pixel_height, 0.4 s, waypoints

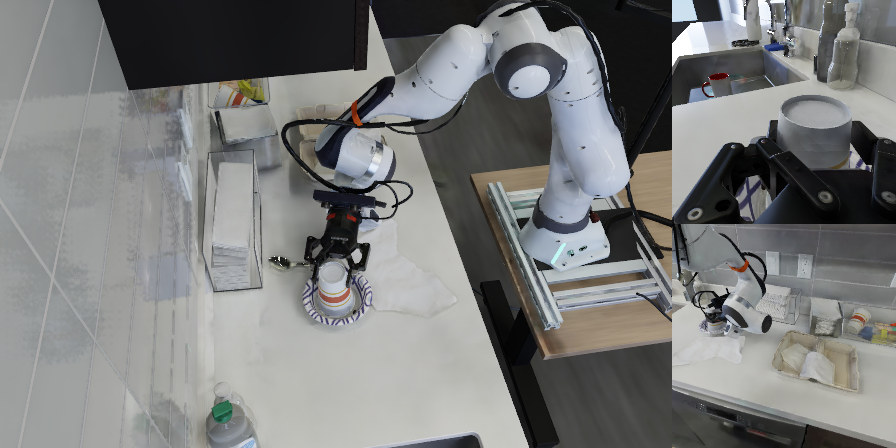R -13 1018 683, -18 19 -97, -98 7 19, 70. Camera 1284, 0 77 64, 100 0 0

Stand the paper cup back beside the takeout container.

R333285260501499499499
